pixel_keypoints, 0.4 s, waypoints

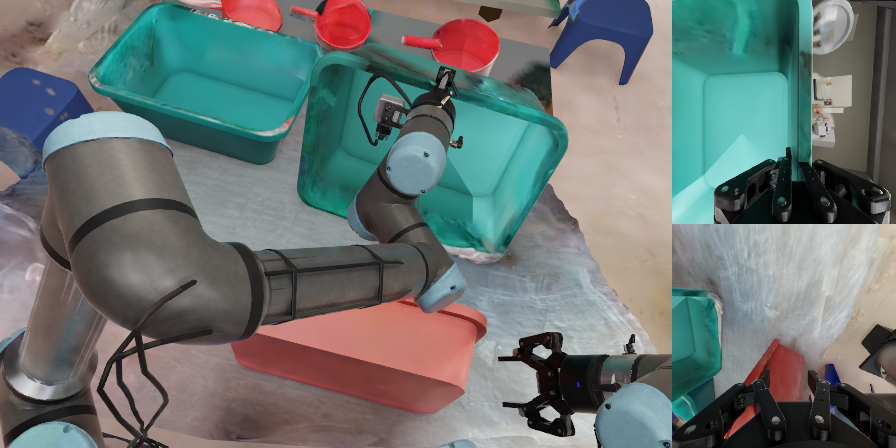R 269 246 779, -51 24 83, 1 96 -27, 63. L 192 -246 910, 29 -55 78, 19 -77 -61, 7. Camera 956, 9 -54 -84

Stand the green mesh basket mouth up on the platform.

R741737500668696499674774501 L601321475611276480608292475
